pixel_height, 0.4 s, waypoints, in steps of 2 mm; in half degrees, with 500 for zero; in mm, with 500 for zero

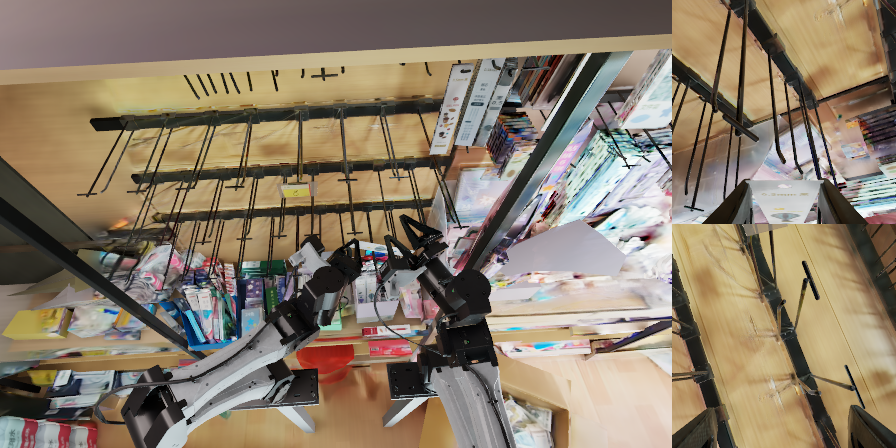R 110 593 385, -55 -13 82, 34 -94 7, 67. L 16 692 406, 35 20 91, 47 -88 1, 33. Camera 1420, -2 83 56, 100 2 0

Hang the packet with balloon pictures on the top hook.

R391239404507494485501 L349239388498511476495
